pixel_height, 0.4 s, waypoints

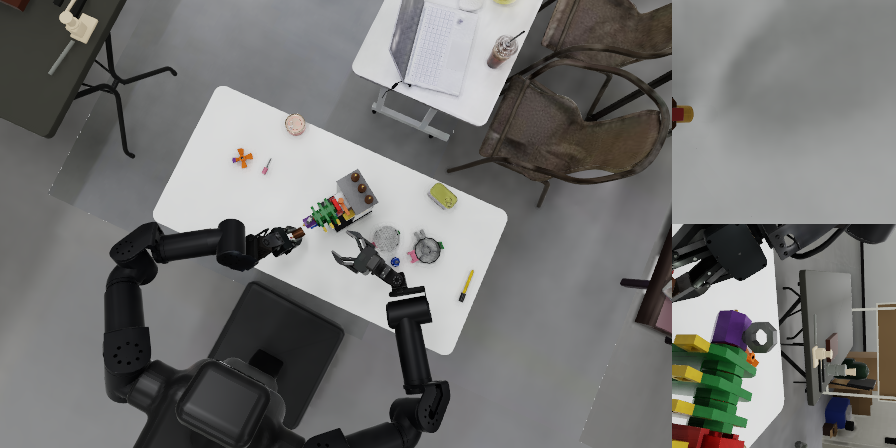R 17 1170 54, -77 29 57, 59 0 81, 68. L -141 1302 85, 46 85 26, -53 3 84, 33. Camera 1383, 0 100 10, 100 0 0

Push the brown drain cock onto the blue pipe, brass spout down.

R341243213500500500501 L299234080501501501489
